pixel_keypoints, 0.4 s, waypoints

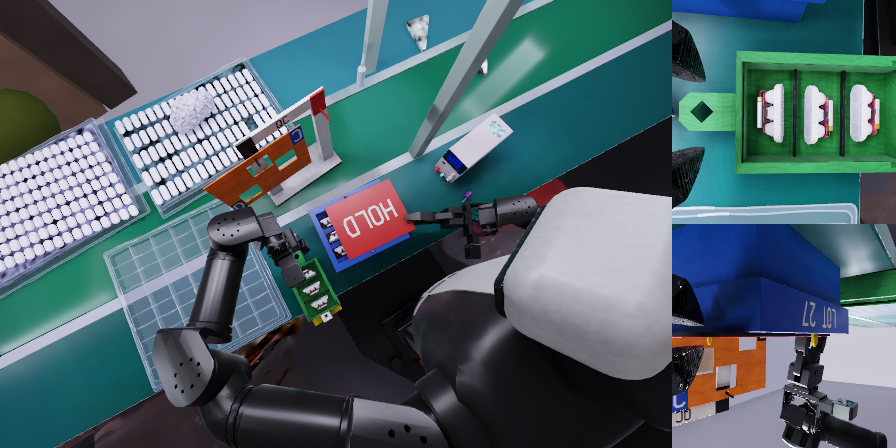R 222 -17 830, -100 0 0, 0 -19 -98, 16. L -132 107 854, 9 36 93, -88 46 -9, 53. Camera 927, 0 -19 -98

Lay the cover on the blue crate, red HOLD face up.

R618492498578493494580490505 L449534500448559499470541500
